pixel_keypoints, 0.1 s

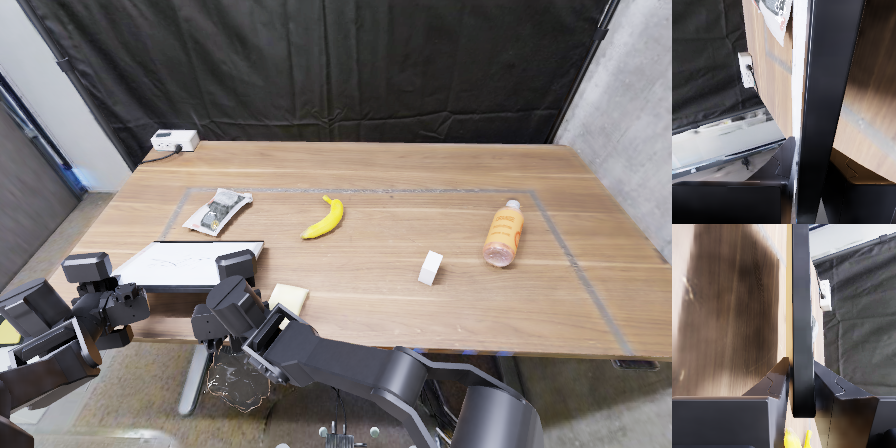R -201 115 609, -52 -31 80, -2 -93 -37, 9. L -430 112 617, -22 -37 90, 0 92 38, 9. Camera 629, -1 -68 -73

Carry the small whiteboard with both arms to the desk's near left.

R416640508398597505397584510 L252647506283594502280580507
